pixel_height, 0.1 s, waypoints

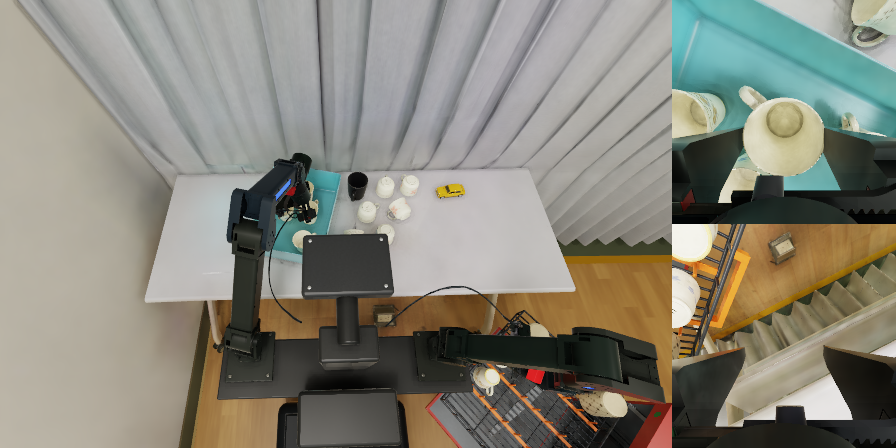R 467 985 108, -18 86 48, -90 -34 28, 72. L -91 901 529, 17 98 5, 24 1 -97, 64. Camera 993, 0 88 47, 100 0 0

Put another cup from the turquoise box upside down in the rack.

R487336026490503514505 L311200129510503489459
